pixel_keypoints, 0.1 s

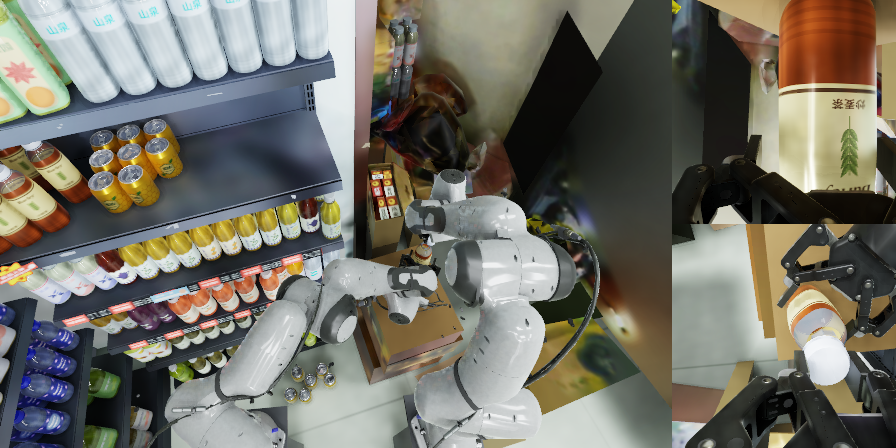R 338 52 1323, 3 55 84, -98 17 -8, 35. L 339 123 1437, 40 -53 75, -91 -33 25, 89. Camera 740, -3 -55 -84

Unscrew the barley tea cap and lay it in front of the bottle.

R600494500596521499591523501 L579577497571540497601557496
